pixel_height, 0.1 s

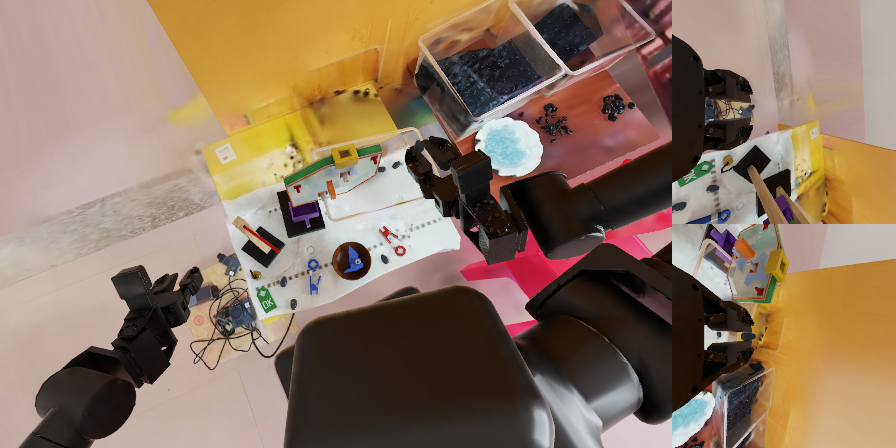R 176 586 324, -31 40 86, 88 -21 42, 16. L -360 769 89, -16 77 62, 97 0 25, 27. Camera 900, 1 96 27, 100 -1 0

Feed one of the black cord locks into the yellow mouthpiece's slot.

R411127360517503506484 L182275131500500500501
